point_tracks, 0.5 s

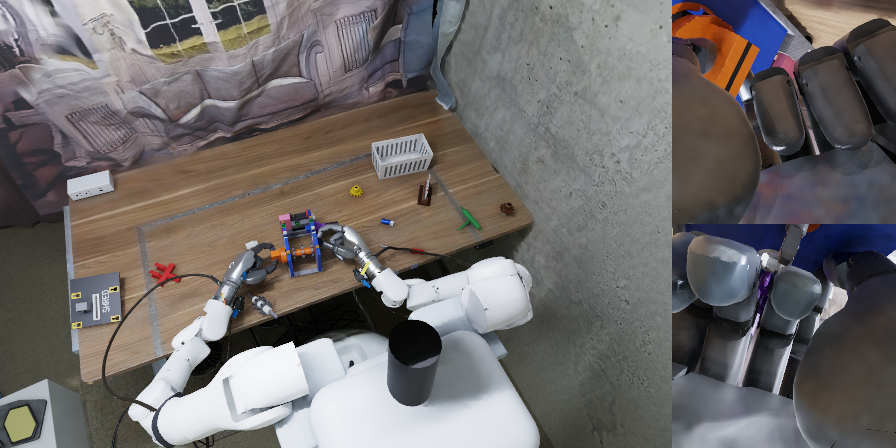R -54 39 1333, -100 -1 -9, 6 68 -73, 0, tips -40 -162 224, -40 -167 224, -8 -128 156, 13 -124 144, 20 -139 139. L -183 101 1334, 79 -1 61, -38 -80 47, 16, tips -49 158 222, -50 184 223, -16 144 139, 0 148 130, 17 150 127. Camera 1238, 0 -55 -83
0: (357.3, 237.4, 1.344)
1: (317.9, 234.7, 1.340)
2: (318.1, 239.3, 1.325)
3: (-0.040, -0.162, 0.224)
4: (-0.040, -0.167, 0.224)
5: (-0.008, -0.128, 0.156)
6: (0.013, -0.124, 0.144)
7: (0.020, -0.139, 0.139)
10: (238.6, 259.9, 1.260)
11: (273.4, 252.4, 1.342)
12: (277.2, 262.4, 1.326)
13: (-0.049, 0.158, 0.222)
14: (-0.050, 0.184, 0.223)
15: (-0.016, 0.144, 0.139)
16: (0.000, 0.148, 0.130)
17: (0.017, 0.150, 0.127)

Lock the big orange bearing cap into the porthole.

0: (357.6, 237.1, 1.344)
1: (318.1, 234.3, 1.341)
2: (318.3, 238.9, 1.326)
3: (-0.040, -0.162, 0.225)
4: (-0.040, -0.166, 0.224)
10: (240.6, 259.9, 1.260)
11: (276.1, 254.7, 1.339)
12: (278.2, 260.2, 1.330)
13: (-0.050, 0.158, 0.223)
14: (-0.050, 0.183, 0.223)
